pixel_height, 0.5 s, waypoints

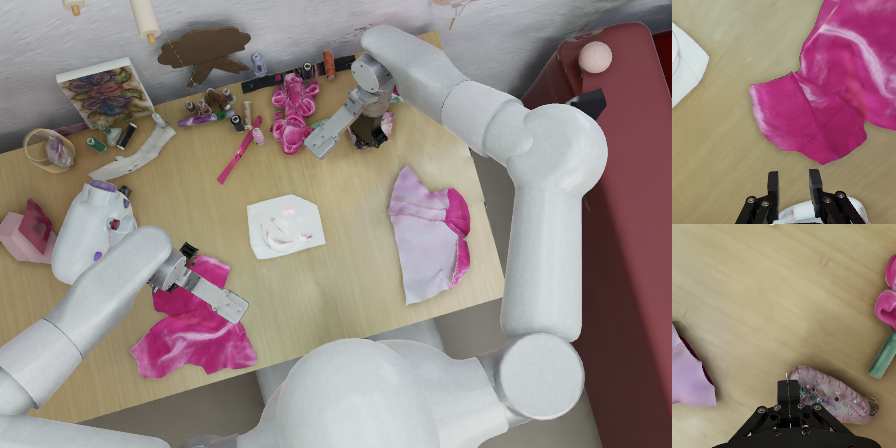R 42 1412 330, -11 95 -29, -71 13 69, 0. L -275 1359 85, 0 100 0, -52 0 -86, 24. Camera 1484, 0 99 12, 100 0 0

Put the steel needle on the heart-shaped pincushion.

R362136050499476499500 L185270125501500500501
